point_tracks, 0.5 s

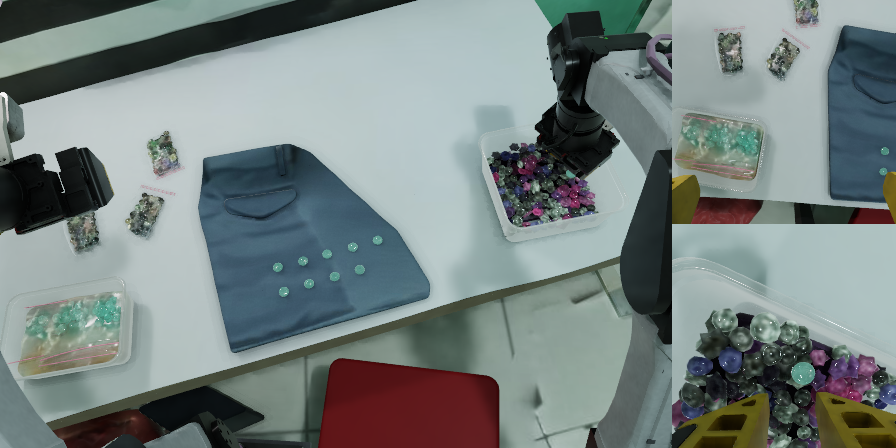R 348 -96 745, 33 30 90, 57 69 -44, 23. L -305 -21 529, -5 1 100, 94 -34 5, 94. Camera 725, -12 -45 -88
0: (578.9, 120.7, 0.637)
1: (559.2, 150.4, 0.754)
2: (581.9, 169.0, 0.735)
10: (-30.7, 196.4, 0.409)
11: (99.2, 186.1, 0.532)
12: (-6.0, 222.5, 0.526)

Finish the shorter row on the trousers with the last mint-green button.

0: (582.9, 120.8, 0.636)
1: (563.6, 150.6, 0.752)
2: (585.9, 169.3, 0.733)
10: (-30.8, 196.6, 0.409)
11: (99.2, 186.2, 0.532)
12: (-6.0, 222.8, 0.526)
